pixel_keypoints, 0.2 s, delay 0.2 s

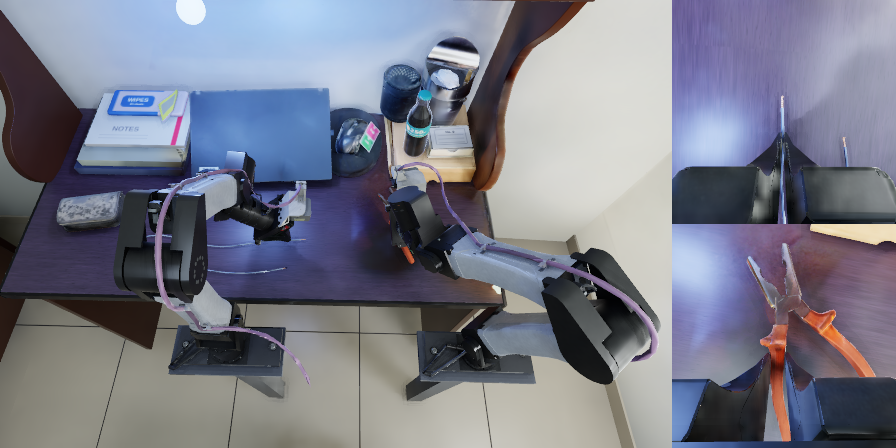R 140 2 906, -13 -35 93, 98 -17 7, 13. L -110 30 923, 68 33 65, 4 87 -48, 1. Camera 858, 0 -47 -88

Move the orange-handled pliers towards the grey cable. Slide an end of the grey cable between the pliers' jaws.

R580537506544521497550513501 L409493500452523502452515498
